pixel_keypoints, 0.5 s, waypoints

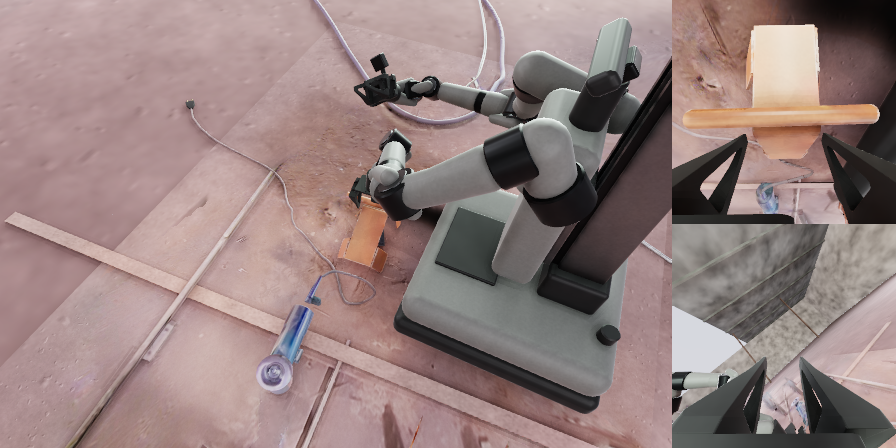R 73 -384 1278, -74 6 -67, -66 13 74, 39. L 110 -44 1313, 0 64 77, 93 29 -25, 90. Camera 1145, 0 -62 -79

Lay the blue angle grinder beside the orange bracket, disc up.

R554304500535289497518302502 L544374408562436412520419416
